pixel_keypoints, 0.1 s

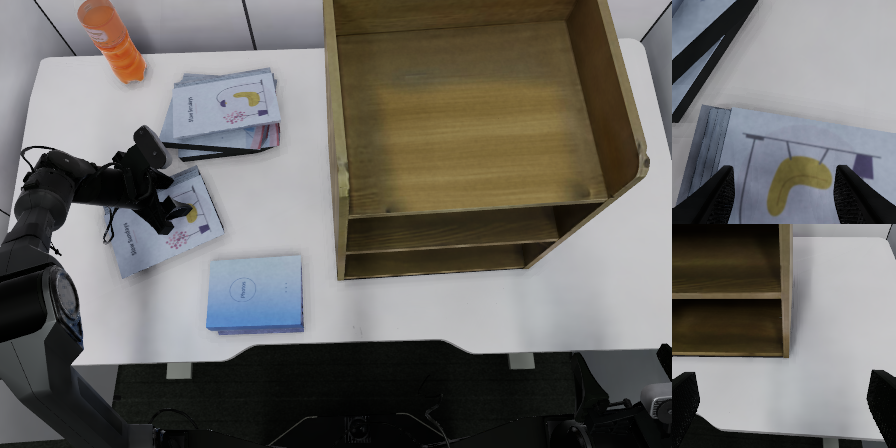R 341 162 676, -9 -65 76, 100 -9 4, 99. L -270 -47 952, 47 6 88, 57 74 -36, 56. Camera 957, -2 -32 -95

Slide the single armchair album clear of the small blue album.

L323426497375477507357427501
